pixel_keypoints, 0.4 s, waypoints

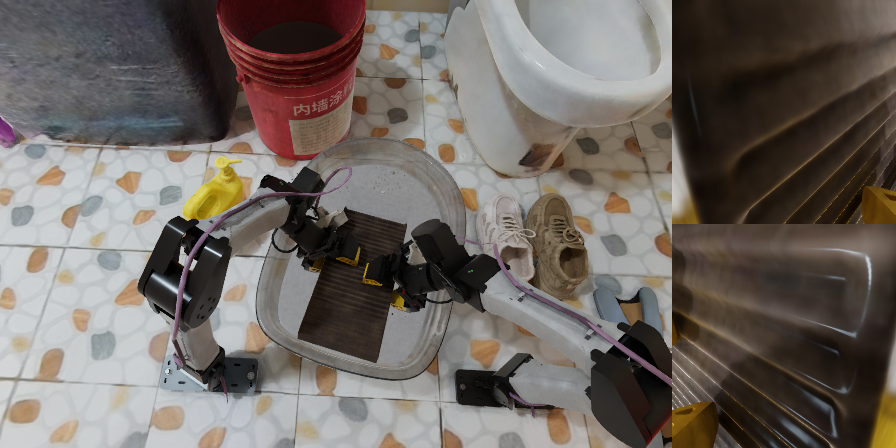R 87 134 828, -73 28 63, 63 63 45, 68. L 12 88 861, 66 62 42, 70 -30 -65, 67. Camera 922, 1 -42 -91

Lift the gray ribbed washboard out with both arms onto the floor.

R603574433540572443553590433 L458498427511539447498546422
